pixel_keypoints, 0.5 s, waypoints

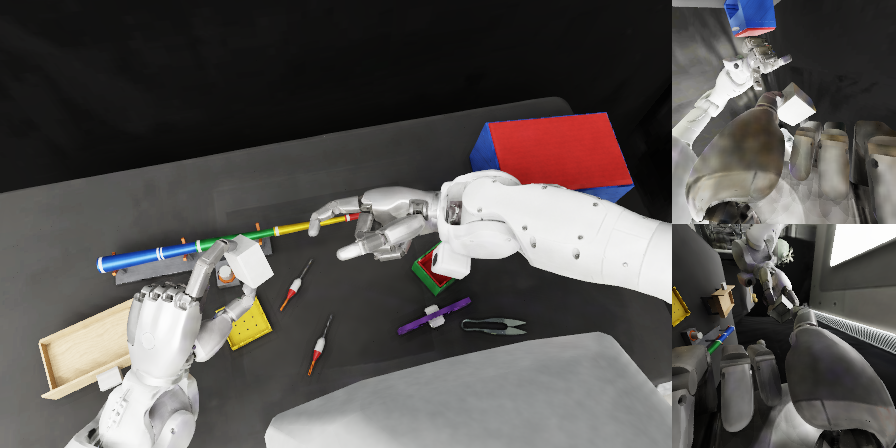R -3 31 677, -79 55 -27, 49 31 -81, 70, tips -50 -56 202, -49 -136 201, -19 -77 100, 0 -79 94, 19 -84 81. L -123 55 633, 60 -63 49, -36 -77 -53, 47, tips -47 71 199, -47 129 200, -17 76 101, 2 78 95, 22 81 85. Camera 875, 0 -39 -92

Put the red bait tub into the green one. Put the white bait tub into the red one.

R531491483442525447477544433t500500500i500500500 L353675497414551501423567461
